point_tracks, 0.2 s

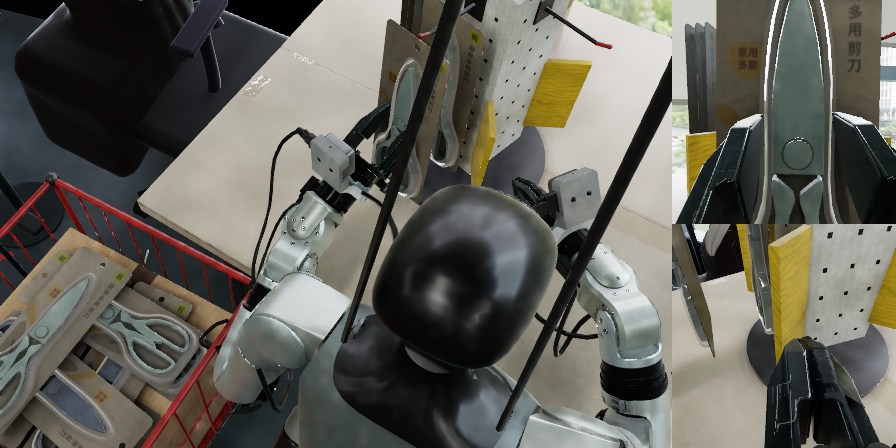R 227 -47 846, -41 -67 61, 91 -35 23, 0. L 74 -126 827, 64 -76 -10, 67 62 -41, 38. Camera 870, 0 -52 -86
0: (581.1, 254.3, 0.772)
1: (512.7, 189.0, 0.844)
2: (526.4, 183.6, 0.848)
10: (334.3, 196.2, 0.839)
11: (414.7, 133.2, 0.815)
12: (380.7, 106.7, 0.839)

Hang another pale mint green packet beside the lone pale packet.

0: (581.0, 254.1, 0.772)
1: (512.6, 188.8, 0.844)
2: (526.3, 183.3, 0.848)
10: (330.0, 195.5, 0.839)
11: (399.6, 124.2, 0.818)
12: (388.1, 114.8, 0.827)
